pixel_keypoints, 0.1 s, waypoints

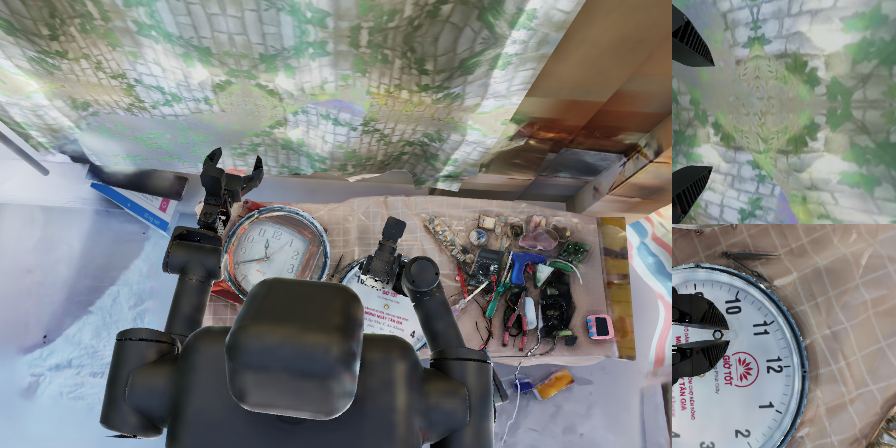R 105 152 1376, -1 29 96, 93 34 -10, 11. L -241 -188 1324, 21 -82 53, 98 21 -7, 94. Camera 1420, 1 -32 -95

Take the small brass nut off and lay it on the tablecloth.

R526529517520546515527550516
